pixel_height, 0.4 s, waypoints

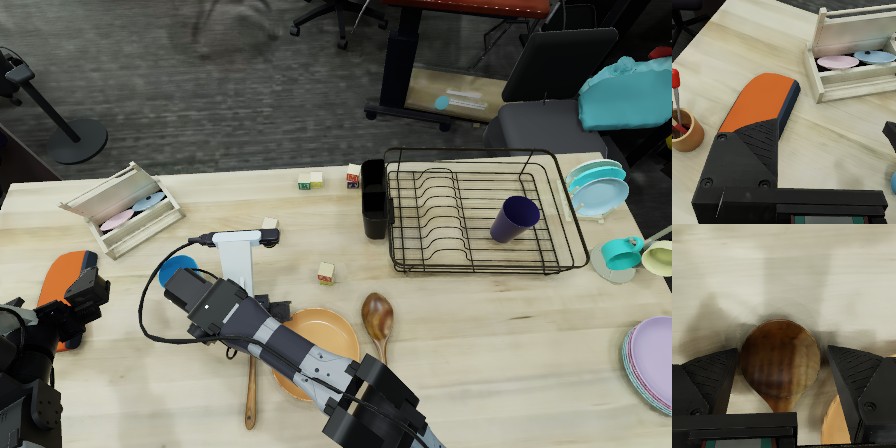R -169 760 193, 0 96 28, 100 -3 7, 81. L -455 563 186, -42 46 79, 88 0 47, 93. Camera 777, 0 88 47, 100 0 0

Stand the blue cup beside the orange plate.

R258305088506497502499 L048287213500500500500
